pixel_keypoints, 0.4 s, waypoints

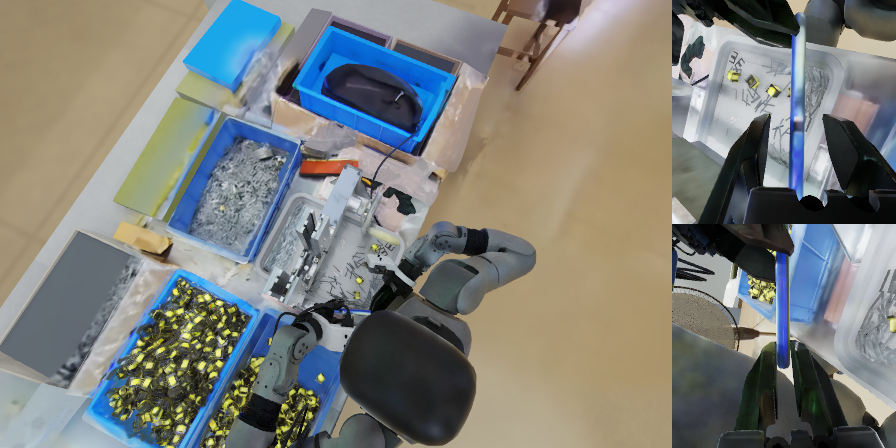R 86 190 707, -64 76 13, -6 -21 98, 9. L 11 195 700, 54 -8 84, -10 98 16, 40. Camera 853, 0 -27 -96

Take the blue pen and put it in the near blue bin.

R575568498539630506537624494 L472661500504644498506618502
